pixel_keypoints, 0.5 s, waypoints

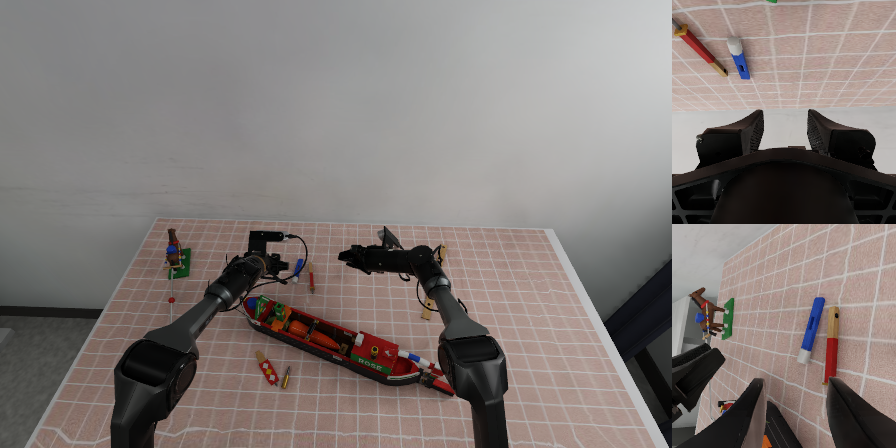R 29 95 969, -78 4 62, 56 46 68, 32. L -189 101 979, 5 -1 100, -100 -6 4, 42. Camera 890, 0 -70 -71

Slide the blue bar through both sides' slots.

R550558513505553506518562514 L449573580448561572471565567
